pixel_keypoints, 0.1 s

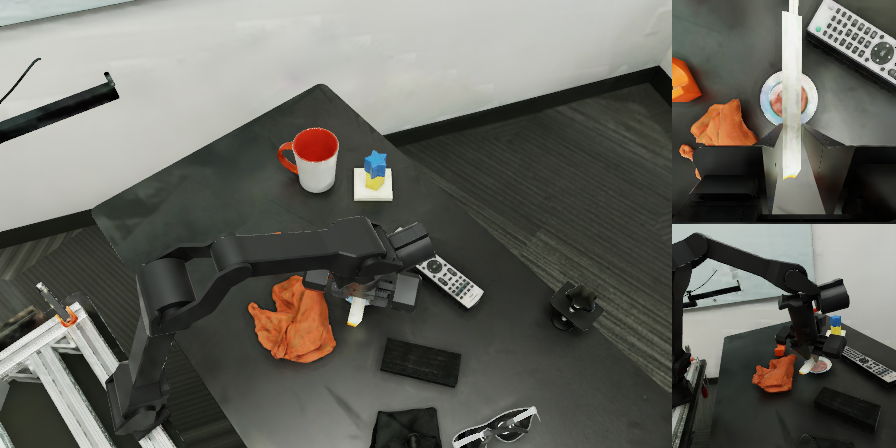R 43 116 968, 2 30 95, 97 21 -9, 19. Camera 936, 0 -54 -84

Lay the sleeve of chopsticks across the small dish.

R526582508515600507533606508
